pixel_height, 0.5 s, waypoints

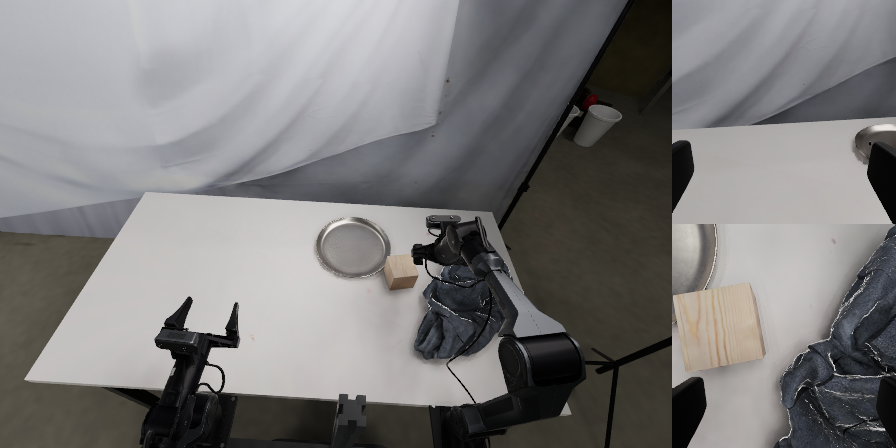R 300 702 477, 6 93 35, 100 -5 -5, 99. L -259 662 310, 9 -1 100, 99 6 -9, 100. Camera 894, 2 76 65, 100 -3 0

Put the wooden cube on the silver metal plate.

R408268137505479505501 L212307233
